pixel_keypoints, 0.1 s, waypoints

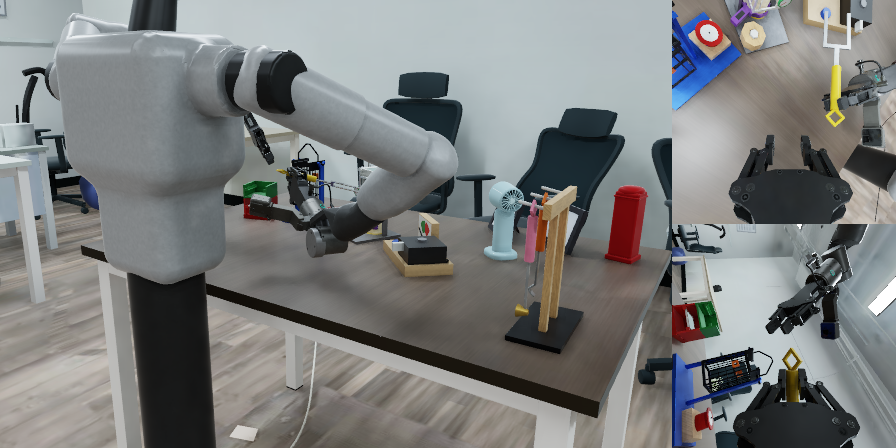R -108 -119 1364, -36 -60 71, 18 -79 -58, 14. L -166 -166 1440, 48 87 -6, 11 -13 -99, 32. Camera 417, 0 -97 -26

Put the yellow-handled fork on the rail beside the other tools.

R478468484465425482466414488 L411339502433398504433404499
